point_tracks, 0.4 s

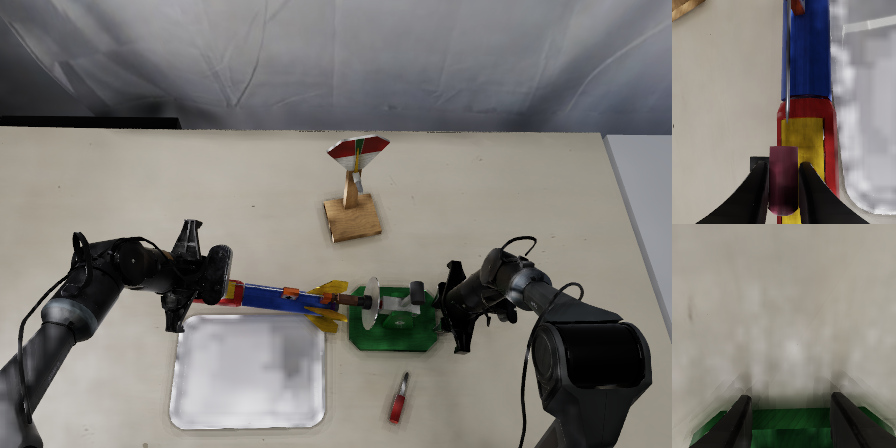R 193 173 953, -28 45 85, -3 88 -48, 40. L -200 88 820, 30 19 94, -13 98 -15, 14. Camera 926, 4 -48 -88
0: (473.4, 295.6, 0.852)
1: (439.4, 302.1, 0.968)
2: (441.5, 333.2, 0.939)
10: (164.2, 272.1, 0.707)
11: (208.2, 290.2, 0.817)
12: (211.8, 268.9, 0.822)

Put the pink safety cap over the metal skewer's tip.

0: (473.4, 295.6, 0.852)
1: (439.4, 302.0, 0.968)
2: (441.6, 333.3, 0.939)
10: (167.0, 272.6, 0.710)
11: (210.7, 286.2, 0.822)
12: (212.8, 273.7, 0.825)
